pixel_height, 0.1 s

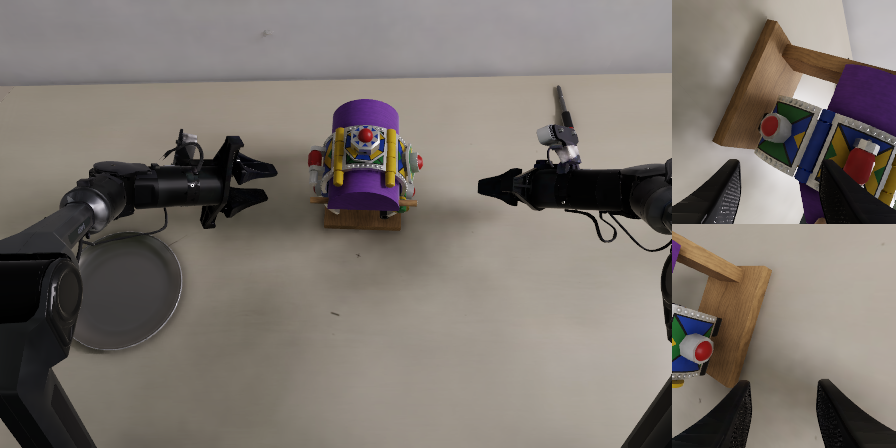R 230 788 433, -70 61 37, 71 65 27, 37. L -133 750 425, 80 51 32, 39 -84 37, 44. Camera 872, -2 90 43, 100 3 0

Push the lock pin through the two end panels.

R511177076501508483499 L262182122500500500501
